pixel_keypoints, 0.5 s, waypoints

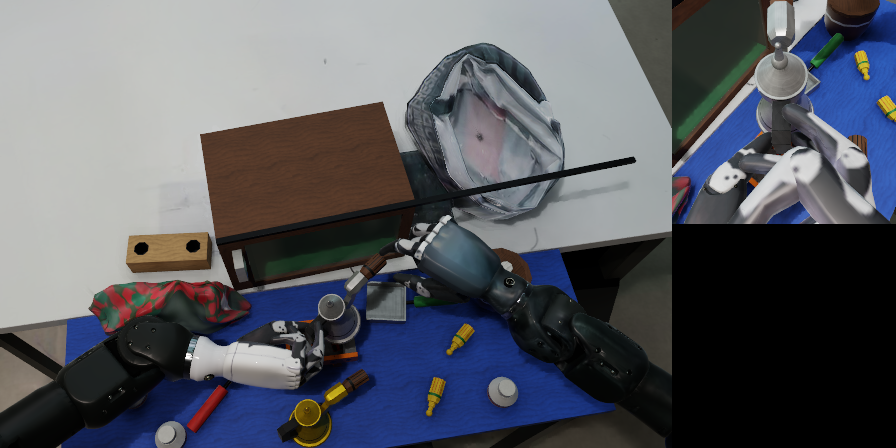R 74 55 838, -89 35 29, -45 -77 -46, 36, tips -75 84 152, -81 139 161, -83 101 130, -110 121 131, -97 103 84. L -27 147 844, 51 -20 83, 71 64 -29, 12, tips 65 102 153, 68 139 157, 74 111 130, 101 133 132, 88 112 84. Camera 957, 0 -46 -89

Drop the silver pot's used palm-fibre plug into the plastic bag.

R638512500561579499546538502t500500500i500500500 L426713501485670502475655498t500500500
